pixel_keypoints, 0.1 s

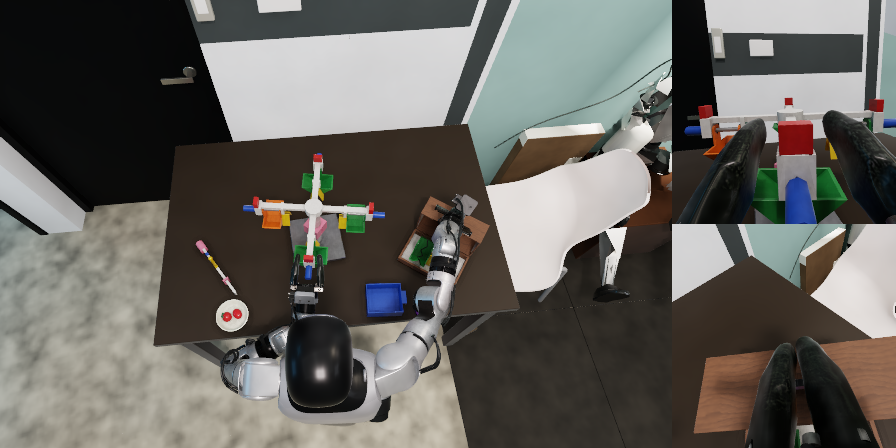R 351 -38 1166, 44 -40 80, 86 46 -24, 0. L -70 90 1034, 6 -99 13, 100 5 -3, 41. Camera 1198, 1 -45 -89

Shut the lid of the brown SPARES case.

R611511496617485499623491499 L468621481486549481459547481
